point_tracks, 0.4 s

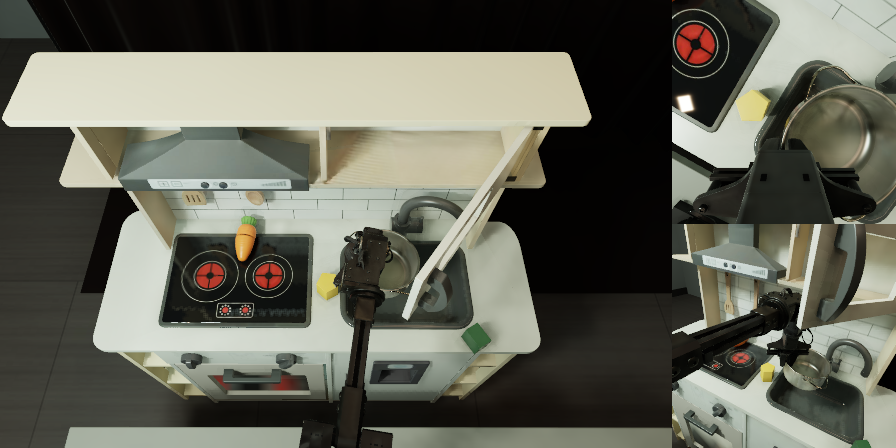R 37 86 814, -9 34 94, 85 -46 25, 7. Camera 837, 0 -51 -86
0: (368.9, 255.0, 0.702)
1: (351.0, 278.6, 0.811)
2: (364.2, 271.0, 0.818)

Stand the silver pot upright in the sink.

0: (393.7, 266.8, 0.735)
1: (374.5, 287.2, 0.844)
2: (384.1, 282.0, 0.849)
